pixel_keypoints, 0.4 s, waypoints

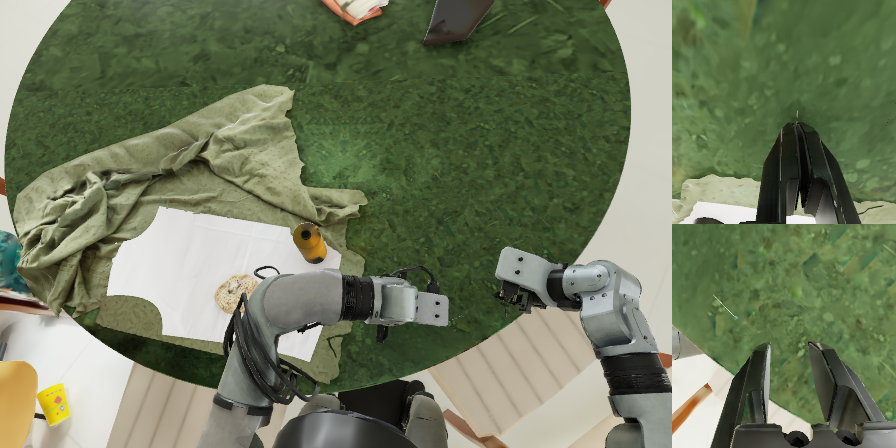R 283 107 622, -38 16 91, 39 -86 31, 26. L 103 163 680, 12 33 94, -12 94 -32, 1. Camera 712, -9 -36 -93

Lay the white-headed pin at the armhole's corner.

R730592500660609501667576499 L557620484554642485555629483
